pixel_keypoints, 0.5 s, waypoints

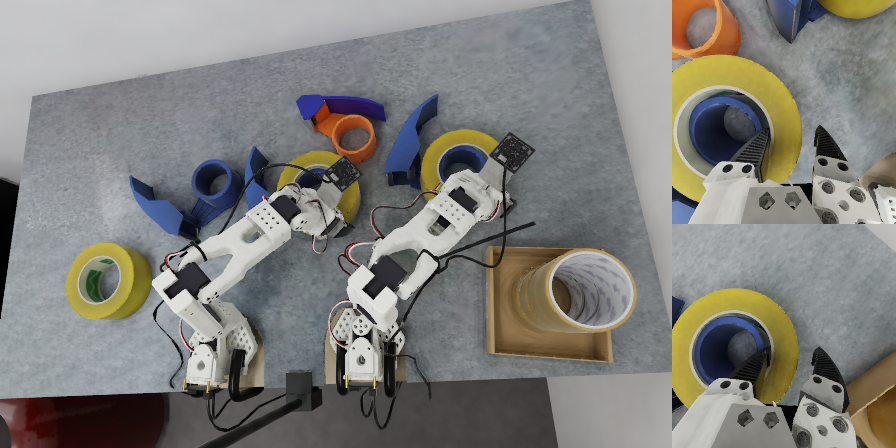R 234 -49 649, 51 -20 83, 71 64 -28, 41. L 3 -14 689, 40 0 91, 65 71 -29, 41. Camera 700, -19 -25 -95

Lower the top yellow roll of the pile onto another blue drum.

R635466478637426484674469481 L461483483511510485484465488
